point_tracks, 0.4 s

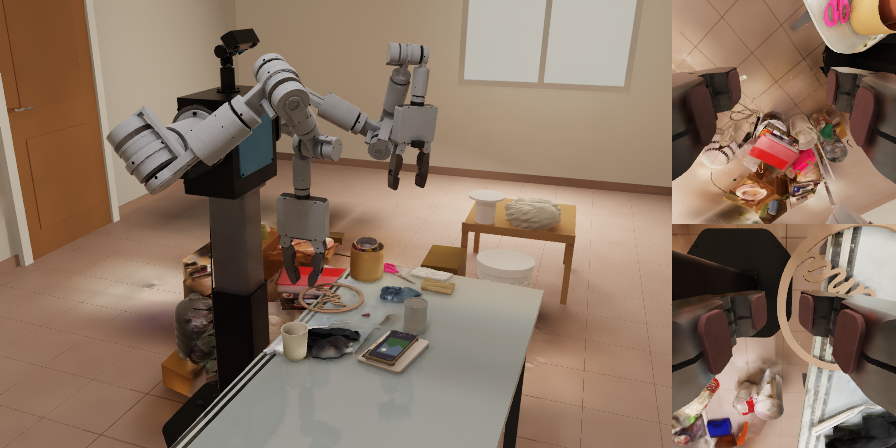R -99 179 2003, 0 92 40, 93 14 -34, 45. L 249 -137 2259, -8 93 35, -88 10 -46, 102. Camera 895, 0 -94 -34
0: (303.2, 246.5, 1.955)
1: (294.7, 279.5, 2.014)
2: (313.7, 283.1, 1.992)
10: (410.8, 151.9, 2.218)
11: (392.1, 186.3, 2.231)
12: (420.9, 183.9, 2.287)

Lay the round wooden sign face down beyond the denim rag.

0: (302.0, 251.8, 1.956)
1: (293.1, 284.6, 2.014)
2: (312.0, 288.2, 1.994)
10: (410.8, 151.9, 2.217)
11: (392.1, 186.3, 2.231)
12: (420.9, 183.9, 2.287)
